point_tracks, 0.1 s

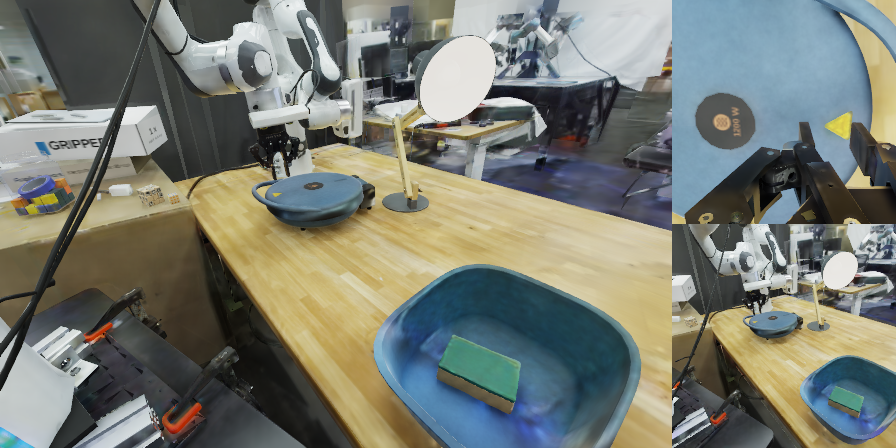R -153 -140 825, 12 87 48, -90 29 -31, 33. Camera 423, -6 -87 -48
0: (271.4, 129.5, 0.767)
1: (290.0, 171.4, 0.833)
2: (271.6, 176.0, 0.816)

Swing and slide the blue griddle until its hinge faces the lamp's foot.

0: (258.8, 128.1, 0.751)
1: (279.4, 171.1, 0.817)
2: (257.5, 176.0, 0.798)
